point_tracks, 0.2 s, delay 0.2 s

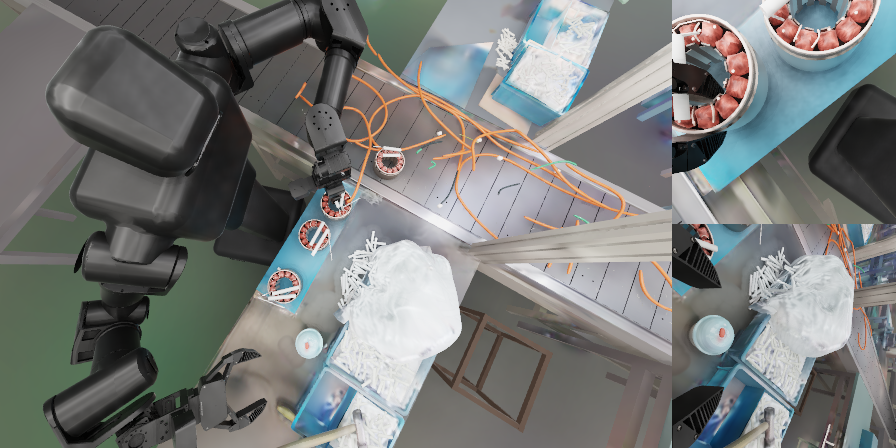R -160 358 537, 82 -4 58, 18 97 -19, 94. L -12 -104 811, 0 18 98, -36 -92 17, 29. Camera 825, 0 -18 -98
0: (211.6, 399.1, 0.468)
1: (265.7, 348.7, 0.548)
2: (271.8, 401.0, 0.527)
10: (332.0, 183.1, 0.693)
11: (330.2, 189.1, 0.815)
12: (335.1, 201.2, 0.807)

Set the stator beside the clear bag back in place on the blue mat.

10: (331.9, 183.8, 0.699)
11: (331.5, 193.1, 0.819)
12: (333.5, 198.0, 0.816)
